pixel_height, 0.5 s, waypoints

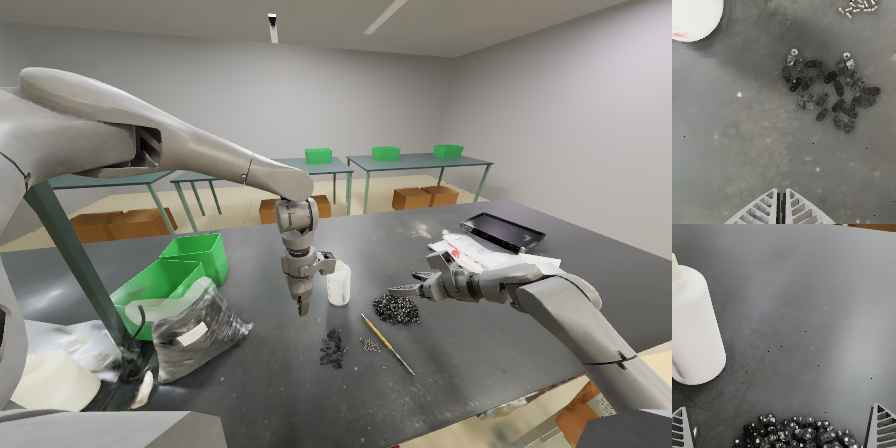R 243 520 497, -45 64 63, 82 0 58, 119. L -99 524 383, -5 100 2, 41 4 -91, 2. Base. Camera 693, 0 49 87, 100 -1 0

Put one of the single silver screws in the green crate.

R403283172500500500501 L248281240500519506498 B500500500
